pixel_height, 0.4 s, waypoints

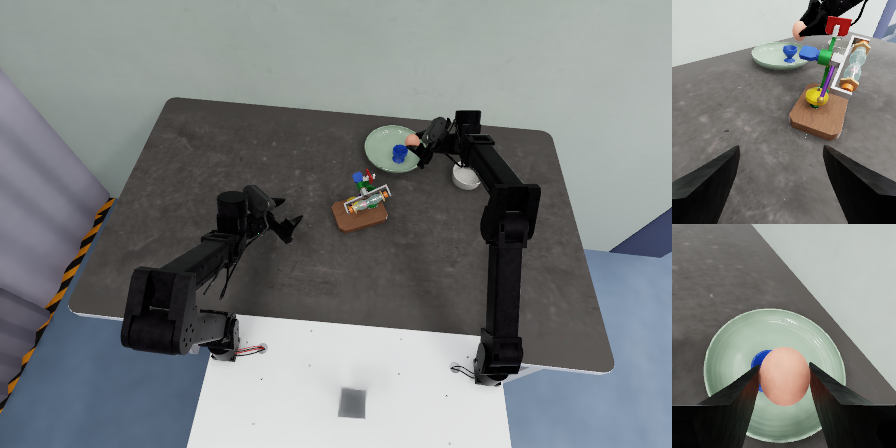R 242 814 780, -63 53 56, 55 -21 81, 42. L -110 796 521, 65 43 63, 70 0 -72, 69. Camera 911, 1 86 52, 100 -1 0

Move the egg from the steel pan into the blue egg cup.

R407140096494501520493 L290211115500500500501
